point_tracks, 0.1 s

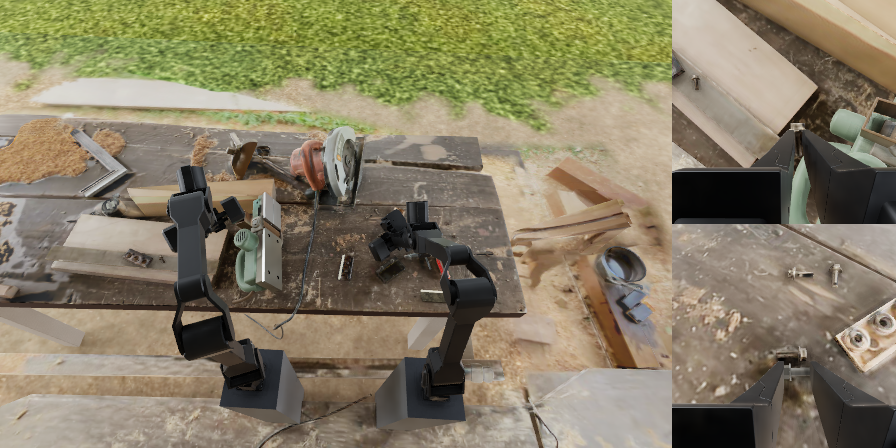R 157 40 1099, -37 -1 93, 82 -48 32, 15. L -333 14 916, -24 19 95, 83 -47 30, 5. Camera 965, 1 -53 -85
0: (407.8, 238.8, 0.988)
1: (381.8, 239.6, 1.093)
2: (390.5, 234.1, 1.105)
10: (203.0, 220.2, 0.801)
11: (212.9, 227.1, 0.919)
12: (204.1, 231.6, 0.912)

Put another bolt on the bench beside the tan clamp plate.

0: (408.5, 238.0, 0.982)
1: (384.2, 238.1, 1.090)
2: (389.1, 234.9, 1.097)
10: (176.2, 229.0, 0.814)
11: (187.2, 236.0, 0.931)
12: (180.2, 240.1, 0.924)
